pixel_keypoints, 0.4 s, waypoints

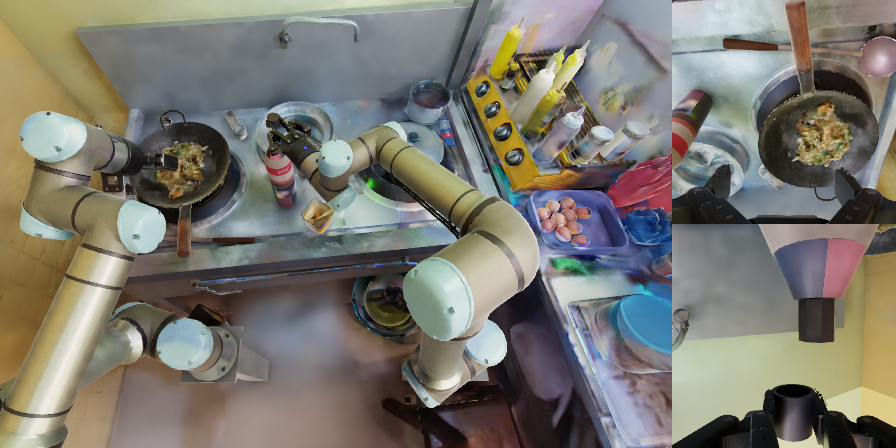R -174 -287 949, -63 -72 30, -78 55 -31, 31. L -436 -139 819, -1 -2 100, -100 0 -1, 88. Camera 1016, 0 -46 -89

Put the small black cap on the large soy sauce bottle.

R459403511439362514433366525
